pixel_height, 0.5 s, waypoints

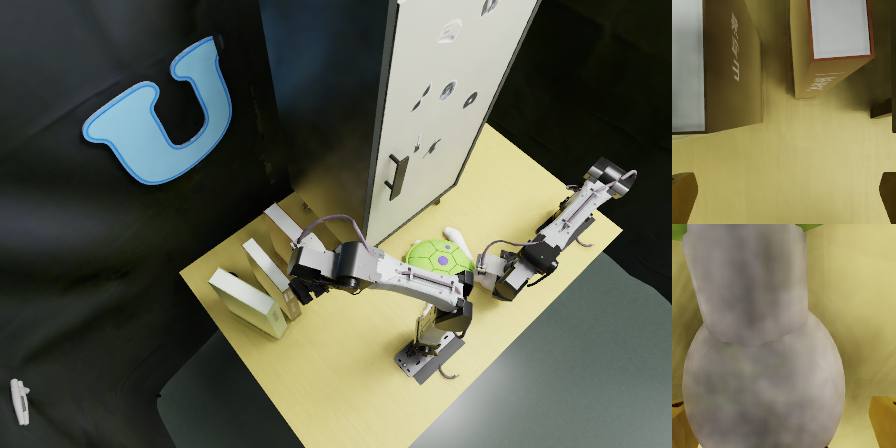R 481 1229 444, -9 98 15, 31 -11 95, 83. L -48 962 359, -30 89 35, 77 1 64, 94. Camera 1264, 0 89 45, 100 0 0

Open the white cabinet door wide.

R505277092493499508501 L317274302
